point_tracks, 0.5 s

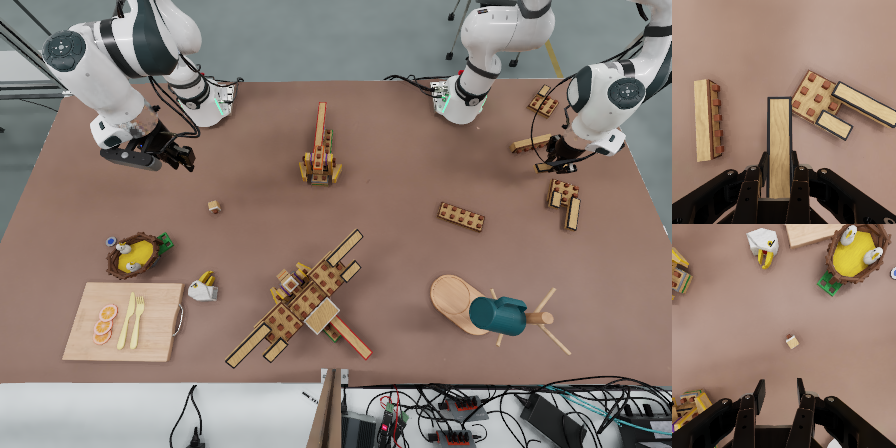R -431 -163 768, 2 34 94, -98 -19 9, 43. L 737 -200 936, 25 27 93, 14 94 -31, 31. Camera 939, -2 -34 -94
0: (155.6, 139.2, 0.655)
1: (193.5, 168.0, 0.765)
2: (172.7, 164.1, 0.771)
10: (569.9, 147.0, 0.825)
11: (553.6, 172.2, 0.928)
12: (547.9, 159.2, 0.944)

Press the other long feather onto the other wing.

0: (155.5, 139.2, 0.655)
1: (193.4, 167.9, 0.765)
2: (172.7, 164.0, 0.771)
10: (585.3, 132.9, 0.832)
11: (566.1, 155.4, 0.941)
12: (563.0, 150.7, 0.947)
